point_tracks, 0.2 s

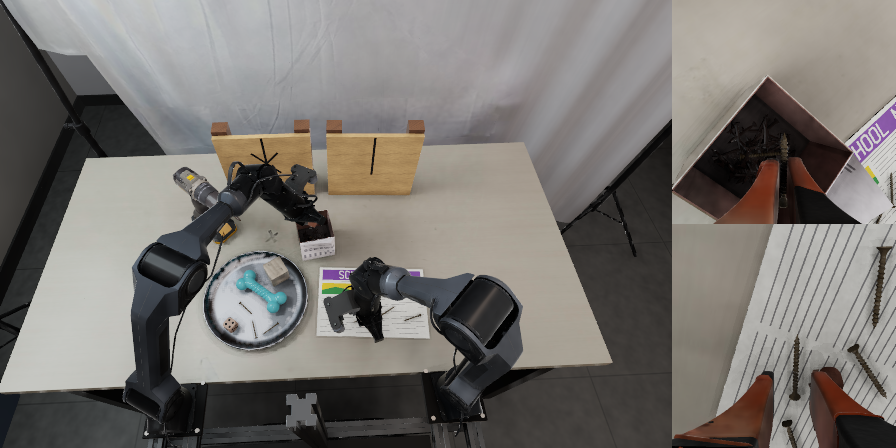R 66 219 933, 1 54 84, -31 -80 51, 21. L -59 -9 971, 45 38 81, 75 34 -57, 5. Camera 942, 0 -53 -85
0: (366.7, 297.1, 0.831)
1: (366.9, 324.4, 0.922)
2: (360.9, 308.3, 0.943)
10: (285.3, 199.4, 0.874)
11: (315.7, 221.9, 0.964)
12: (308.6, 218.5, 0.978)

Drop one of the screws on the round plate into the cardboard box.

0: (366.7, 297.1, 0.831)
1: (366.9, 324.4, 0.922)
2: (360.9, 308.2, 0.943)
10: (284.5, 198.5, 0.870)
11: (314.5, 220.7, 0.962)
12: (308.8, 217.9, 0.973)
